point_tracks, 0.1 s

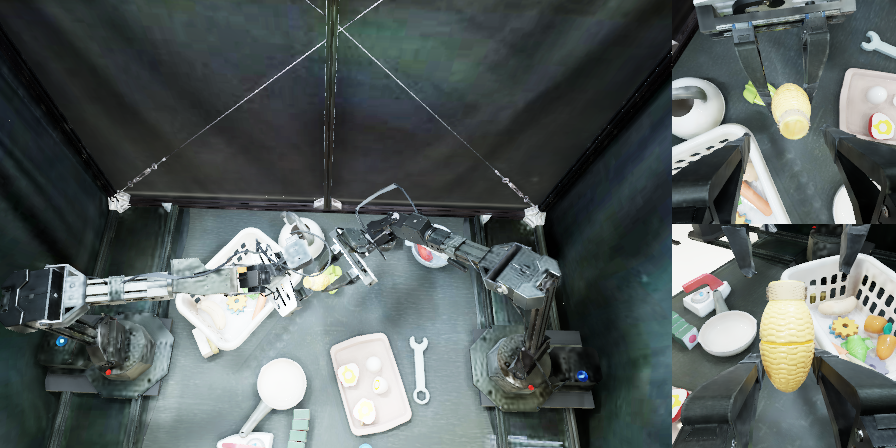R -34 133 1123, -80 60 2, -54 -74 39, 32. L -76 120 1066, 55 8 83, 47 79 -39, 55. Camera 1249, 3 -44 -90
0: (363.1, 250.8, 1.121)
1: (327.0, 291.3, 1.113)
2: (314.8, 273.3, 1.133)
10: (263.8, 280.3, 0.966)
11: (308.7, 294.3, 1.051)
12: (293.3, 265.3, 1.080)

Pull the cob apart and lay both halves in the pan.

0: (363.2, 250.9, 1.121)
1: (324.3, 287.4, 1.118)
2: (317.6, 277.4, 1.129)
10: (269.7, 280.7, 0.976)
11: (314.2, 294.5, 1.060)
12: (298.9, 265.7, 1.090)
